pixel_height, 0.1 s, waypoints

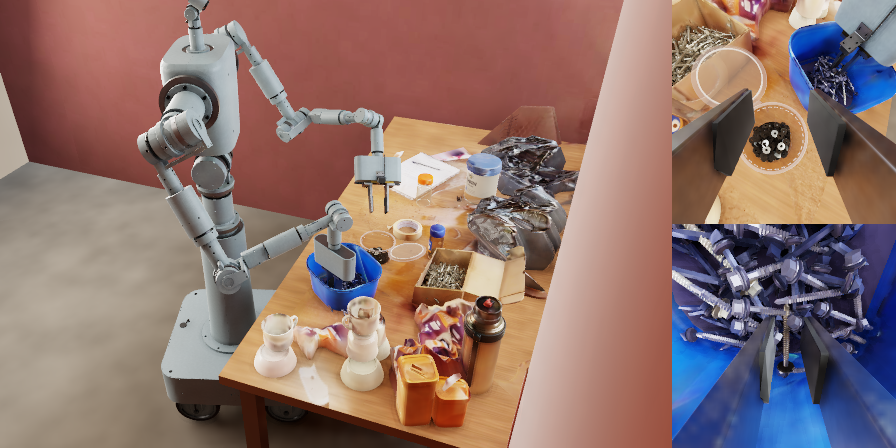R -4 1259 1468, 0 100 0, 68 0 -74, 20. L 142 1096 1689, 1 70 -72, -98 -12 -14, 43. Base. Camera 1294, 0 56 83, 100 0 0

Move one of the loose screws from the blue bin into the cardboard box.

R334291035500500500480 L379209198500500500499
